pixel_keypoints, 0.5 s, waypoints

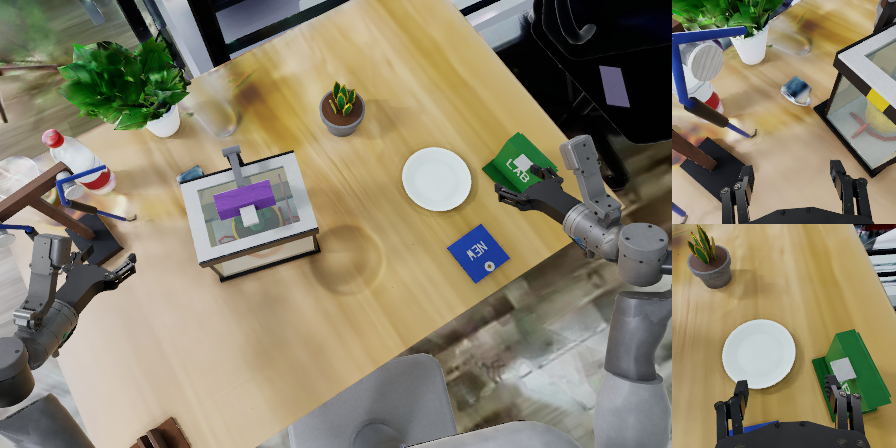R 330 -81 893, -39 -50 77, 88 -44 17, 72. L -395 55 860, 17 -56 81, 98 19 -8, 72. Camera 1025, 0 -31 -95

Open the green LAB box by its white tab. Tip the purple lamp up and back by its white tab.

R724494546678442546688436530 L263622503308547497297543491
